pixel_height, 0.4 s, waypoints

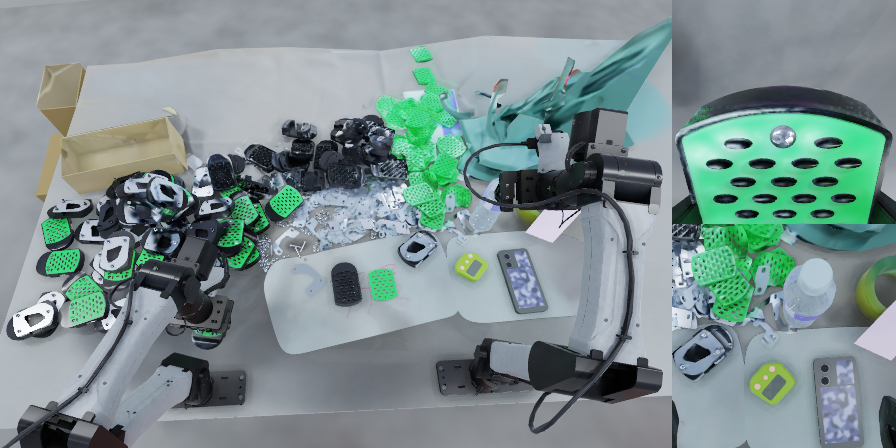R 344 615 395, -3 87 49, 100 1 4, 98. L -269 829 214, 1 100 -1, 99 -2 -13, 65. Camera 924, -1 88 47, 100 1 0

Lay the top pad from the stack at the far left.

R525193309 L217330048502469504487
